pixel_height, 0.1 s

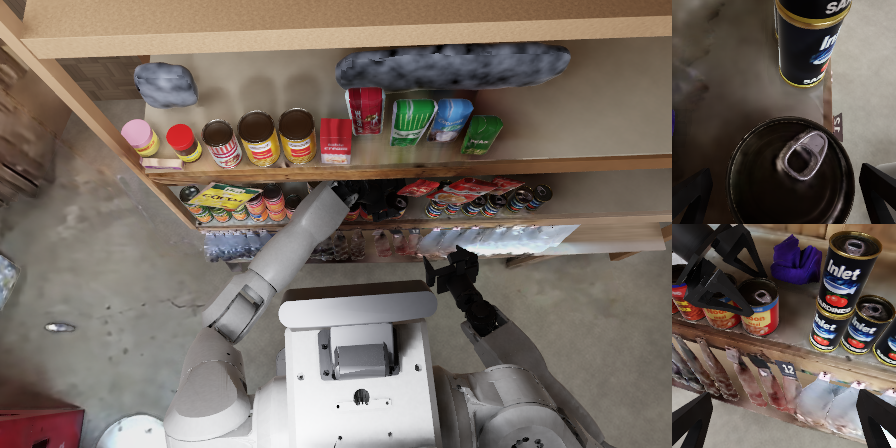R 273 1192 296, -26 47 84, 95 0 30, 89. L 165 1277 481, 71 70 8, 12 -1 -99, 89. Camera 1346, 0 95 30, 100 0 0

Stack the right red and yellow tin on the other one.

R442255155500500500500 L396201067500500500470
